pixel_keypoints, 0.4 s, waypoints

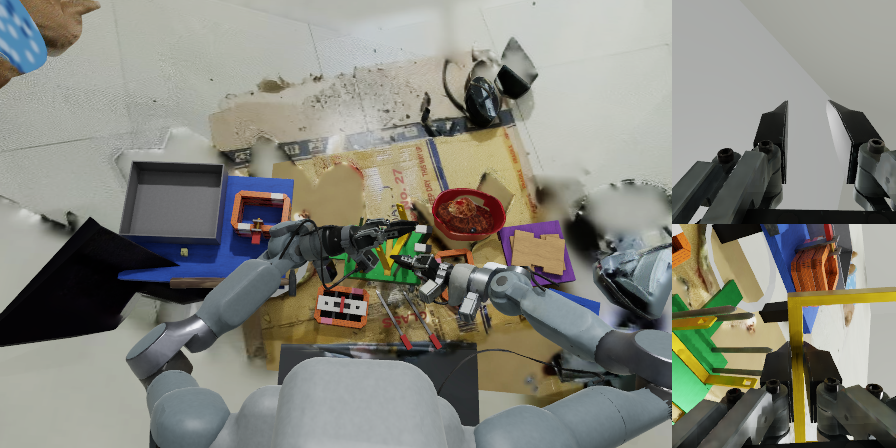R 144 86 1297, -83 -24 50, -28 -59 -76, 8. L 151 5 1033, 87 -17 -47, 38 -39 84, 25. Camera 1518, 1 -33 -95

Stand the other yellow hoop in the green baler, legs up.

R601572500558554497556548502 L522505505579512516574529526
